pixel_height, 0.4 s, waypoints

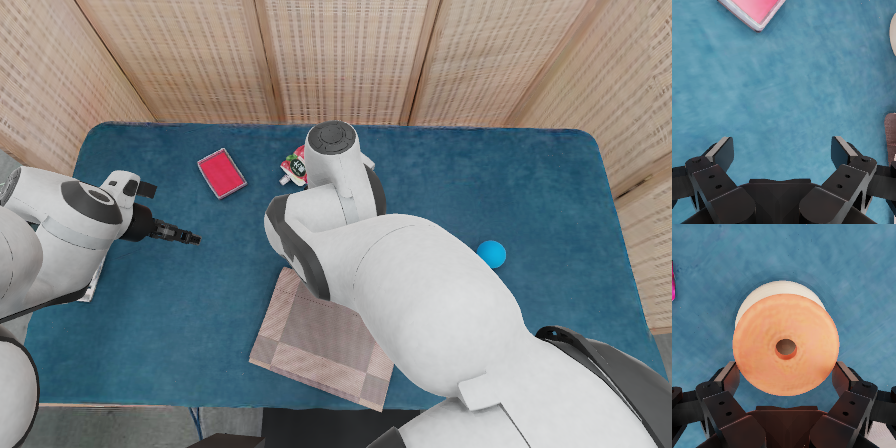R -6 790 320, 0 100 0, 76 0 -66, 80. L -340 802 288, 46 89 8, 85 -41 -34, 85. Camera 873, 0 93 37, 100 0 0

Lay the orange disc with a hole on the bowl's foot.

R332220087500500500460 L121235070489481533500
